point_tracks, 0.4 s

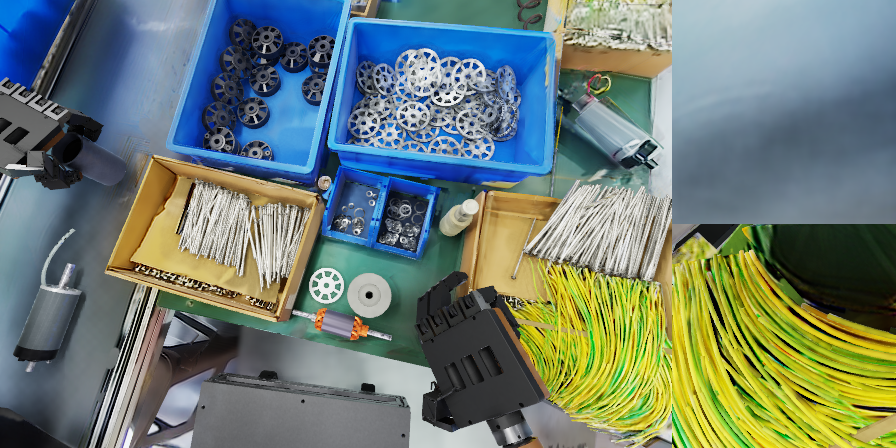R 231 186 614, 56 13 82, -10 99 -9, 101, tips -94 -62 158, -141 -168 150, -116 -188 148, -37 -91 43, -19 -109 35. L -545 -141 746, -7 36 93, -22 -91 34, 47, tips -89 65 156, -119 142 144, -83 148 149, -37 90 43, -18 109 35. Camera 766, -7 -23 -97
0: (448.8, 342.0, 0.515)
1: (471.8, 296.6, 0.619)
2: (467.4, 367.9, 0.608)
3: (-0.094, -0.062, 0.158)
4: (-0.141, -0.168, 0.150)
5: (-0.116, -0.188, 0.148)
6: (-0.037, -0.091, 0.043)
7: (-0.019, -0.109, 0.035)
10: (35.5, 120.7, 0.634)
11: (76.8, 143.4, 0.757)
12: (75.9, 170.7, 0.734)
13: (-0.089, 0.065, 0.156)
14: (-0.119, 0.142, 0.144)
15: (-0.083, 0.148, 0.149)
16: (-0.037, 0.090, 0.043)
17: (-0.018, 0.109, 0.035)

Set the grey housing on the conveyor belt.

0: (438.1, 350.0, 0.525)
1: (462.3, 304.4, 0.629)
2: (457.7, 374.3, 0.618)
3: (-0.094, -0.061, 0.159)
5: (-0.116, -0.188, 0.149)
6: (-0.038, -0.091, 0.042)
7: (-0.019, -0.109, 0.034)
10: (43.8, 124.4, 0.644)
11: (80.6, 146.4, 0.765)
12: (80.2, 172.1, 0.745)
15: (-0.083, 0.148, 0.150)
16: (-0.037, 0.091, 0.043)
17: (-0.018, 0.109, 0.036)
